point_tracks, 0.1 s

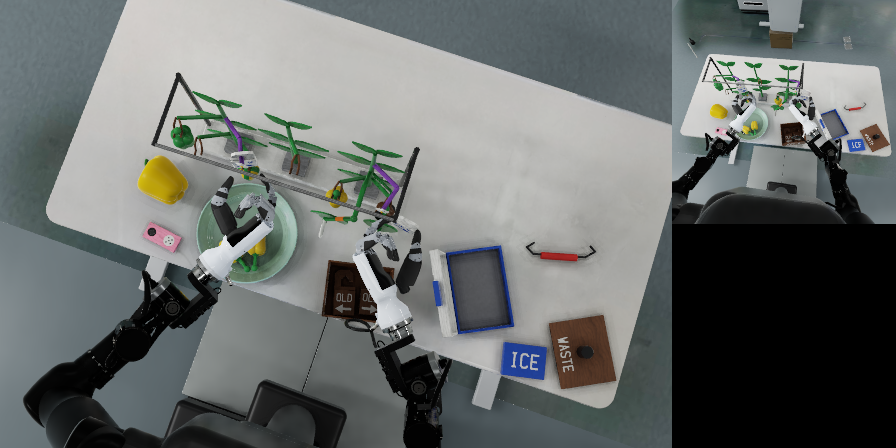R 115 6 1316, 47 -82 34, -88 -48 6, 41, tips -27 112 188, -31 175 207, -38 125 157, -59 130 148, -79 136 140. L -157 -77 1345, -9 -99 11, 100 -9 0, 45, tips 9 109 197, 11 187 203, 23 127 151, 45 133 146, 66 138 140. Camera 1560, 0 -13 -99
0: (372.0, 287.3, 1.275)
1: (419.9, 236.1, 1.314)
2: (388.0, 218.8, 1.318)
3: (-0.027, 0.112, 0.188)
4: (-0.031, 0.175, 0.207)
5: (-0.038, 0.125, 0.157)
6: (-0.059, 0.130, 0.148)
7: (-0.079, 0.136, 0.140)
10: (251.0, 248.6, 1.332)
11: (264.4, 178.1, 1.345)
12: (226.8, 181.5, 1.345)
13: (0.009, 0.109, 0.197)
14: (0.011, 0.187, 0.203)
15: (0.023, 0.127, 0.151)
16: (0.045, 0.133, 0.146)
17: (0.066, 0.138, 0.140)

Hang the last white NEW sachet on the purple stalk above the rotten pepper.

0: (371.8, 284.2, 1.270)
1: (413.4, 231.5, 1.318)
2: (390.3, 218.5, 1.317)
10: (251.0, 248.7, 1.332)
11: (266.2, 178.0, 1.346)
12: (225.1, 181.7, 1.345)
14: (0.011, 0.186, 0.203)
